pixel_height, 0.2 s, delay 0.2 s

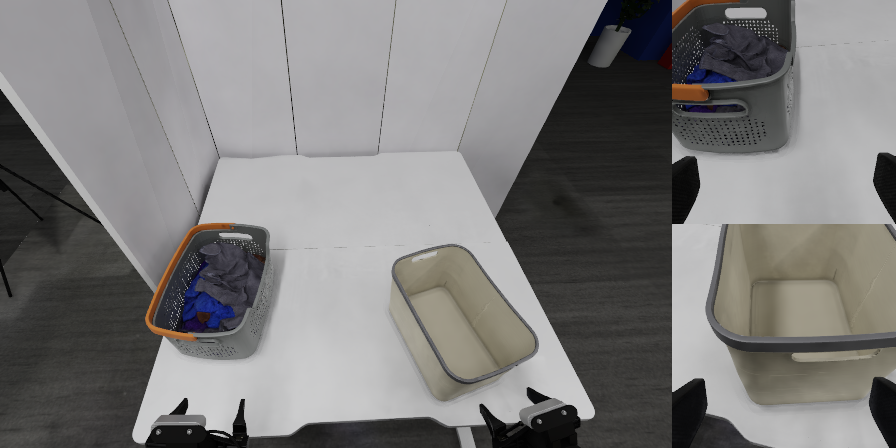R 346 723 188, -20 55 81, 96 -3 26, 100. L -231 695 172, -1 46 89, 100 4 -2, 100. Camera 968, 0 73 68, 100 0 0

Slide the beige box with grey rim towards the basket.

R501376259483500498484
